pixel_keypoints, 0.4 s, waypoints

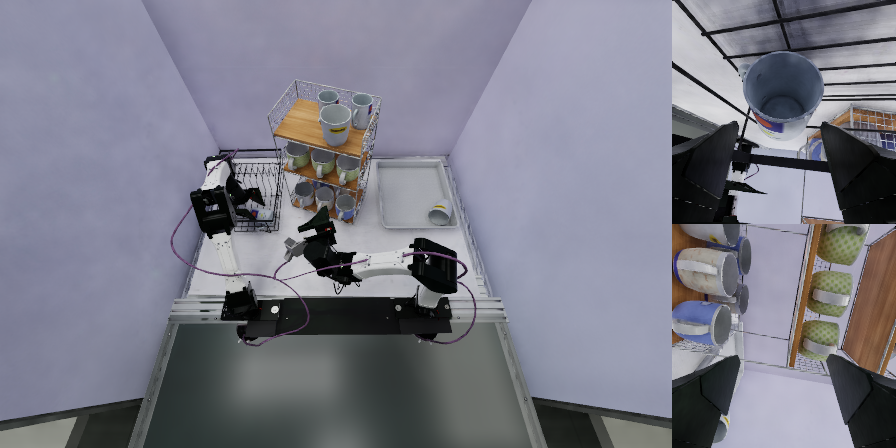R -38 -17 845, -23 -77 60, -16 -58 -80, 91. L -329 -53 1038, 27 64 72, 26 -77 58, 79. Camera 956, -1 -50 -87

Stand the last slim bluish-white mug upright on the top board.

R497536500492507504486475495 L408456523429471524418501519
